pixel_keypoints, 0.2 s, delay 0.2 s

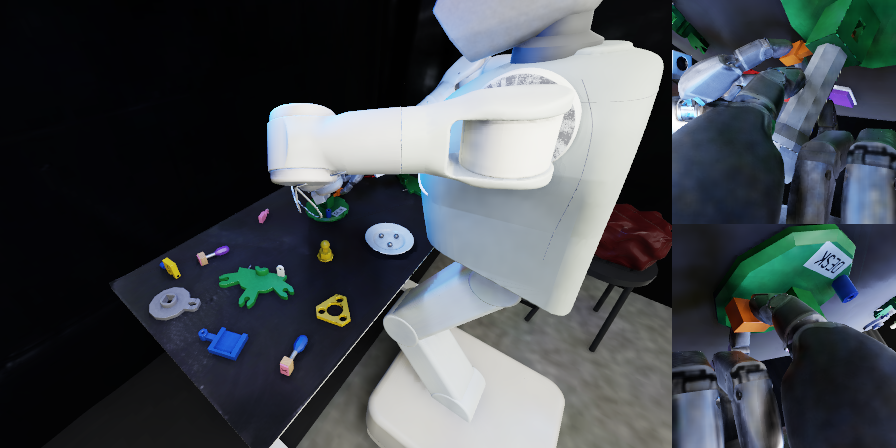R 10 -114 1095, -30 88 37, 71 47 -53, 9, tips -42 -85 197, -42 -104 197, -26 -76 100, -5 -78 93, 13 -85 83. L -31 -125 1021, 31 43 85, -78 -39 48, 22, tips -41 81 195, -42 112 196, -25 77 99, -4 79 94, 15 84 84. Camera 622, 0 -79 -62

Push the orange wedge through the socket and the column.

R511406493499452491503456496t500501500i500500500 L477411500487441498494445502t500499500
